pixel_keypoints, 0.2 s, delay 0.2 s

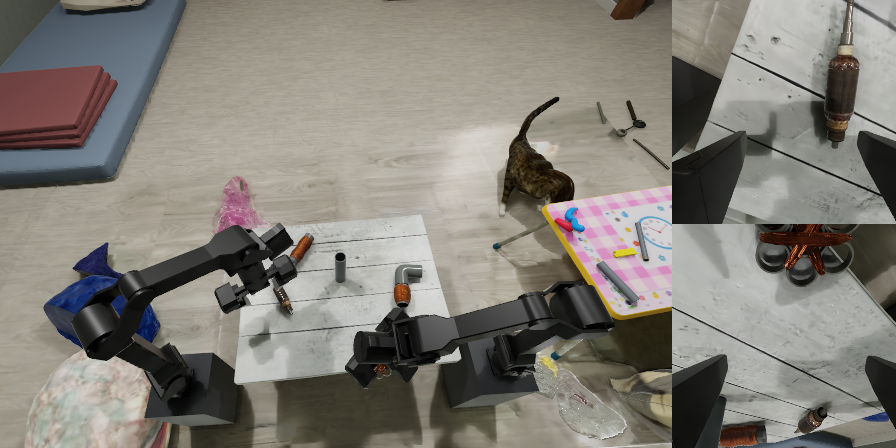R 75 289 817, -36 27 89, -67 60 -45, 85. L -184 178 850, 0 56 83, 86 -43 29, 69. Camera 902, -1 -56 -83

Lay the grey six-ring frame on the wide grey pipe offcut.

R573718476564685482536742482 L417574500444592501410620499
